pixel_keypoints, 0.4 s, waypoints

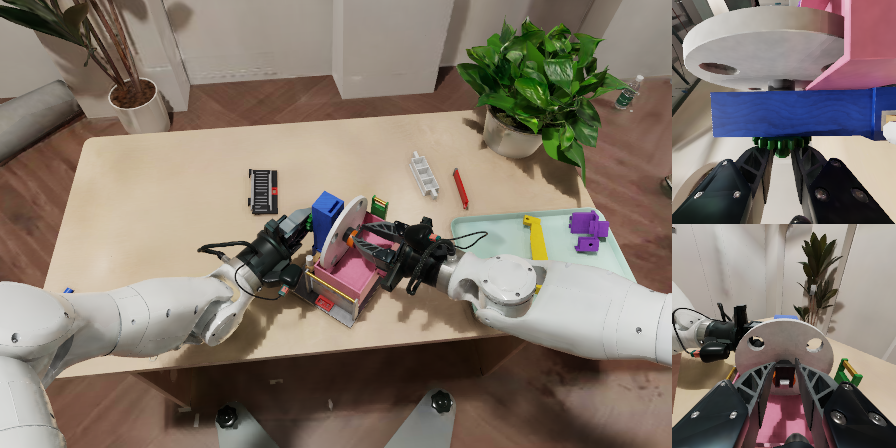R 52 23 772, -81 -31 50, 55 -72 42, 23. L -51 -19 825, 66 -64 40, -1 53 85, 16. Camera 816, 0 -53 -85

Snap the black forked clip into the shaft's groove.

R590555504521538499537503506 L428549499476496505474476492
